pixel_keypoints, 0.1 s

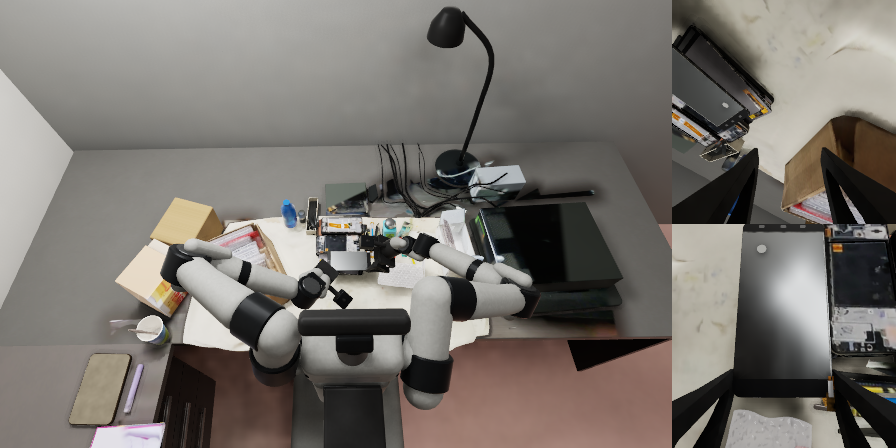R 111 123 1272, -60 42 68, 0 -85 53, 72. L -52 175 1161, -5 20 98, -64 74 -18, 49. Camera 1226, -1 -52 -85

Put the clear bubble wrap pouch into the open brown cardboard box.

R565523458541556474541535458 L493584500483598502502572500
